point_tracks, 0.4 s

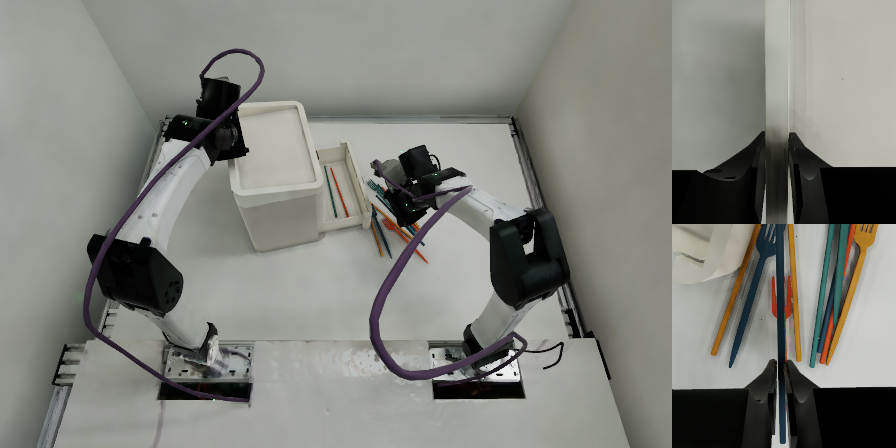R 169 -10 1009, -26 17 95, 78 -55 30, 4. L -240 -170 890, -18 -25 95, 97 -21 13, 15. Camera 950, 0 -50 -87
0: (423.4, 211.0, 0.895)
1: (398.2, 222.7, 1.005)
2: (405.0, 217.6, 1.012)
10: (225.7, 153.5, 0.776)
11: (238.1, 148.0, 0.892)
12: (222.5, 150.9, 0.888)

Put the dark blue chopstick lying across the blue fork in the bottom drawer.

0: (423.2, 208.9, 0.893)
1: (398.1, 220.1, 1.004)
2: (403.8, 215.9, 1.010)
10: (226.8, 153.6, 0.781)
11: (235.8, 150.0, 0.897)
12: (227.1, 151.6, 0.895)
